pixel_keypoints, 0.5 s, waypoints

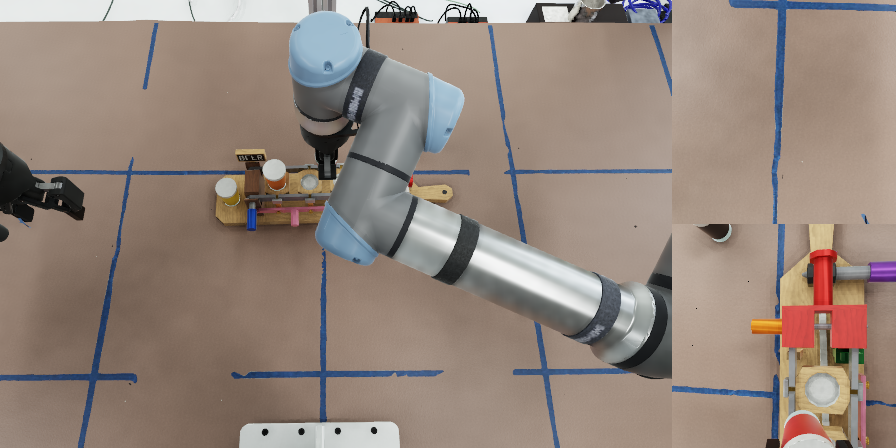R -17 -114 748, -2 23 97, 3 97 -23, 41. L -443 -16 685, -1 35 94, -100 3 -2, 72. Camera 813, 2 -35 -94

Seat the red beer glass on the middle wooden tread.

R469380510473413503473429515 L166434500192487500248484500
